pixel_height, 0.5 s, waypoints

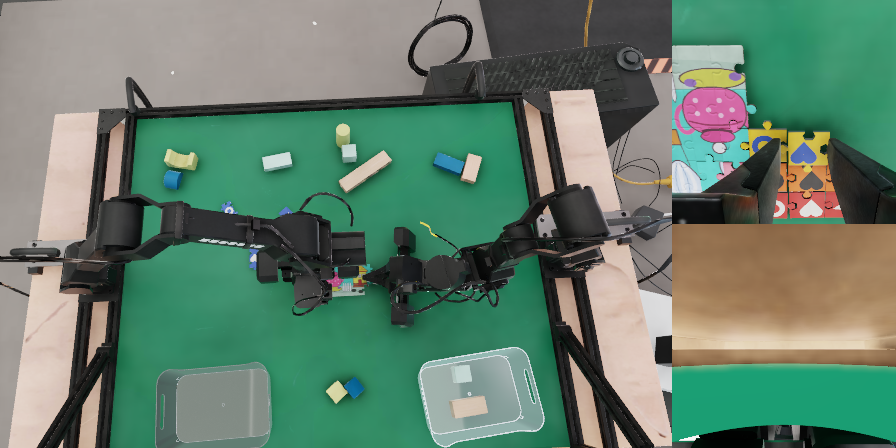R 52 961 182, -90 43 6, -7 0 -100, 0. L -64 955 197, 0 100 0, -100 0 -6, 24. Camera 971, -1 96 29, 100 1 0

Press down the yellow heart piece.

R370278004501500497500 L310270015500501499515
